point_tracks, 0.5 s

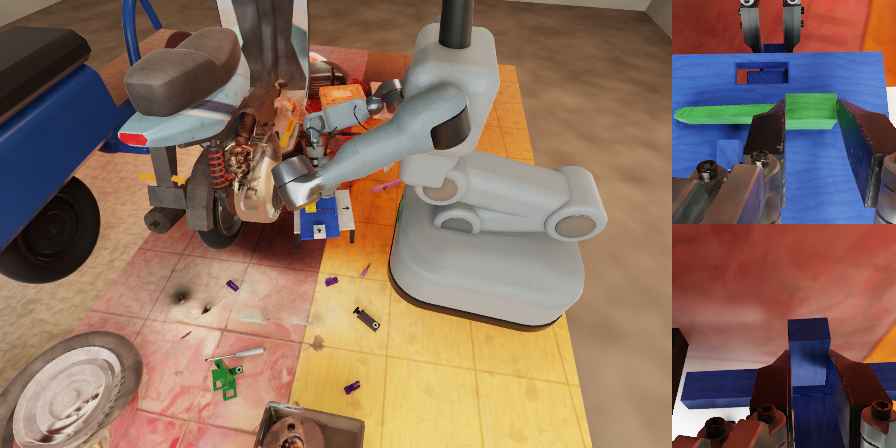R -81 -143 1523, 5 96 28, 100 -7 6, 18. L -52 -148 1420, -6 1 100, 100 -7 6, 25. Camera 1126, 0 -65 -76
0: (316.4, 165.7, 1.490)
1: (313.9, 192.7, 1.522)
2: (322.2, 192.1, 1.525)
10: (324.5, 185.6, 1.300)
11: (329.1, 188.7, 1.421)
12: (318.3, 189.3, 1.418)

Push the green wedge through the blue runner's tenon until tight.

0: (315.7, 164.5, 1.491)
1: (315.0, 191.4, 1.522)
2: (319.4, 191.2, 1.524)
10: (324.4, 185.5, 1.300)
11: (326.0, 188.8, 1.420)
12: (321.3, 189.1, 1.419)
